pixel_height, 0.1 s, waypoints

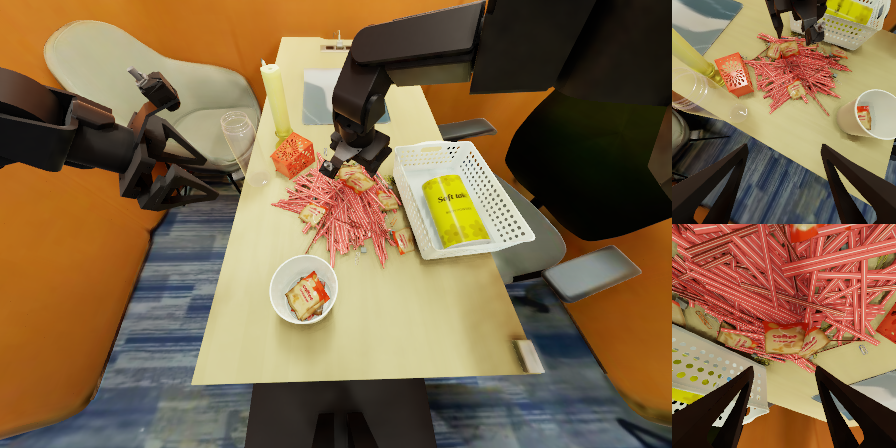R 63 356 369, 15 97 17, -75 1 66, 69. L -207 257 238, 54 79 30, 49 -1 -87, 82. Base. Camera 444, 1 86 51, 100 -1 0

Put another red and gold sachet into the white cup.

R363165082500500500501 L204176187500500500499 B500500500
